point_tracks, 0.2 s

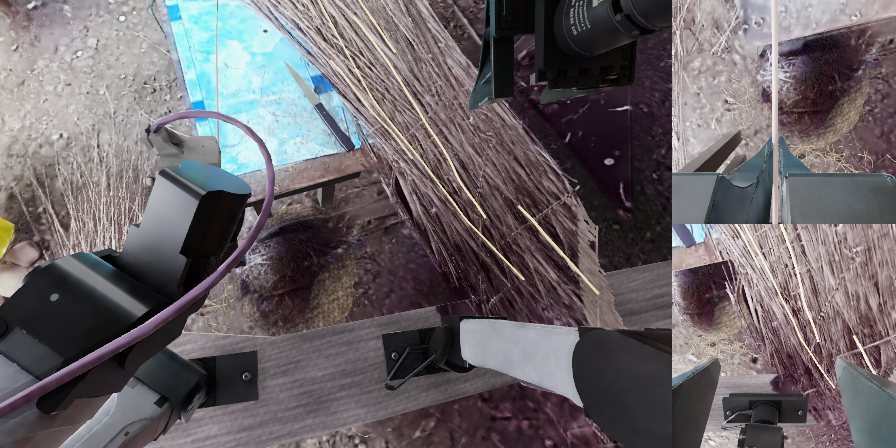R 202 -150 357, -12 -17 98, 99 -12 10, 87. L -165 17 446, -16 -37 92, 99 -9 13, 3. Camera 532, 6 -31 -95
0: (618.5, 54.7, 0.240)
1: (468.7, 96.4, 0.352)
2: (556.2, 89.1, 0.362)
10: (200.2, 280.5, 0.336)
11: (228.7, 234.9, 0.448)
12: (212.1, 236.4, 0.445)

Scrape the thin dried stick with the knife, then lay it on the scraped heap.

0: (557.2, 54.0, 0.269)
1: (438.1, 92.3, 0.382)
2: (520.5, 87.5, 0.392)
10: (162.9, 270.7, 0.336)
11: (205.7, 228.4, 0.448)
12: (191.1, 227.7, 0.446)
